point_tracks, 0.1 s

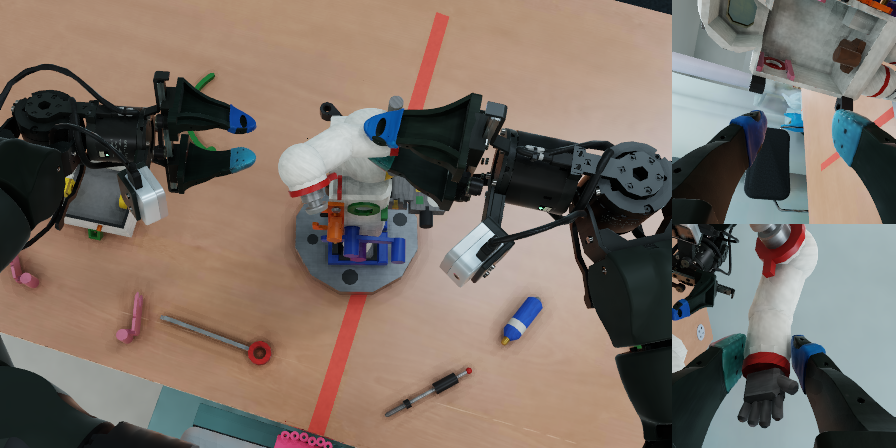R 33 -67 575, -97 -21 6, 1 -31 -95, 26. L -94 -84 749, 100 5 8, -9 59 80, 40. Camera 912, 0 -31 -95
0: (529.3, 170.4, 0.568)
1: (376.2, 150.2, 0.596)
2: (380.0, 125.6, 0.553)
10: (125.4, 134.8, 0.739)
11: (244.8, 161.6, 0.773)
12: (244.5, 121.1, 0.725)

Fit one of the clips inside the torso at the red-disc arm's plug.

0: (545.3, 113.8, 0.576)
1: (401.9, 79.0, 0.612)
2: (402.8, 63.0, 0.594)
10: (124.6, 132.8, 0.742)
11: (243.7, 158.2, 0.778)
12: (243.8, 117.0, 0.730)
